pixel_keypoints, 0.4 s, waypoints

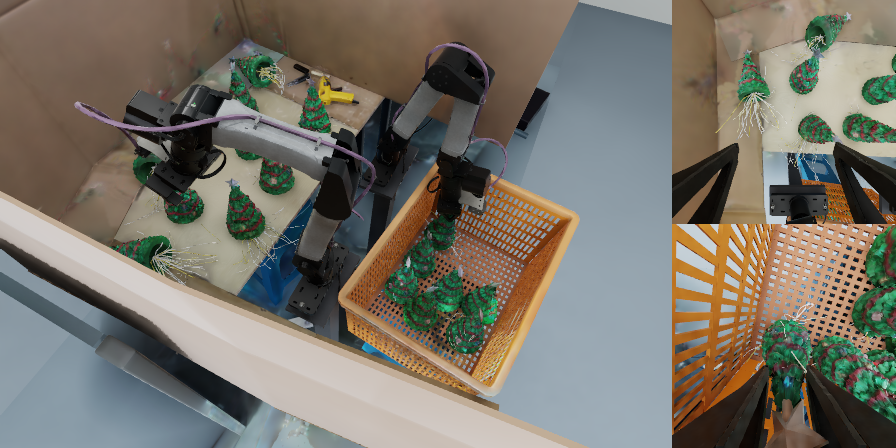R 348 -31 1267, 21 58 78, -31 80 -51, 34. L -309 -87 844, -39 30 87, 45 -76 47, 90. Camera 968, 0 -53 -85

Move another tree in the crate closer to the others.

R614446501616480494615487508 L353396500
